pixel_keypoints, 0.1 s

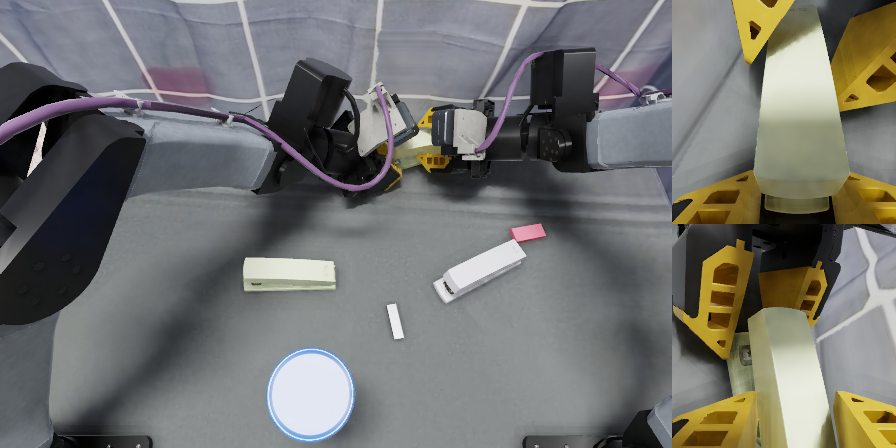R 128 -119 618, -84 -7 53, 0 -99 -13, 35. L 78 -94 635, 75 0 66, 34 86 -39, 32. Camera 554, 0 -41 -91

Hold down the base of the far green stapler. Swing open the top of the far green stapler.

R701363489603369446612319462 L490392500557425506545388502
